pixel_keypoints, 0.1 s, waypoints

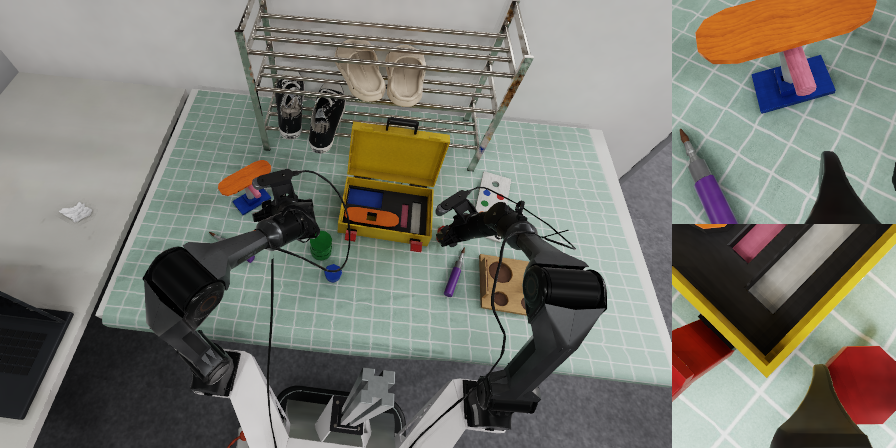R 296 21 1000, -27 14 95, 82 -49 30, 42. L -146 -45 924, -36 -16 92, 92 -25 31, 35. Camera 910, 3 -50 -87

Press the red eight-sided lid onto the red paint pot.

R638503500608515506612509494 L448464523440453515422463514
